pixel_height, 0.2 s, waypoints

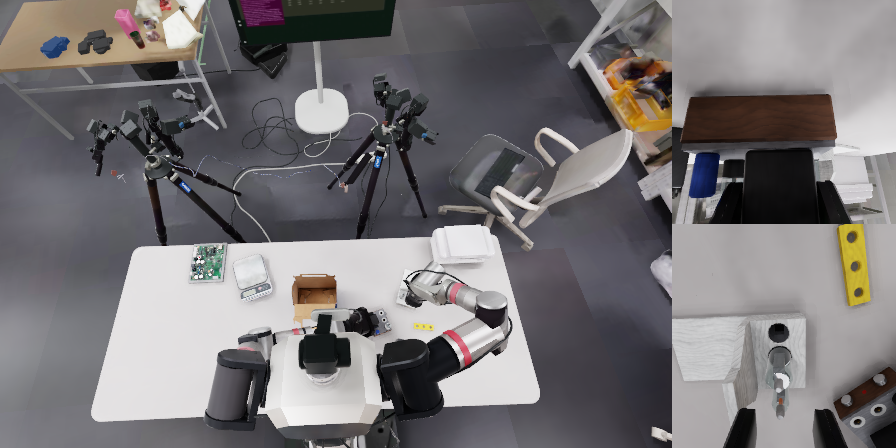R 296 1311 285, 0 100 0, -38 0 -92, 33. L 135 1369 194, 68 69 24, -34 0 94, 42. Camera 1442, -1 91 42, 100 1 0

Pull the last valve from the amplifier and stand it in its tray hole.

R409300144500523500499 L373320071500500500458
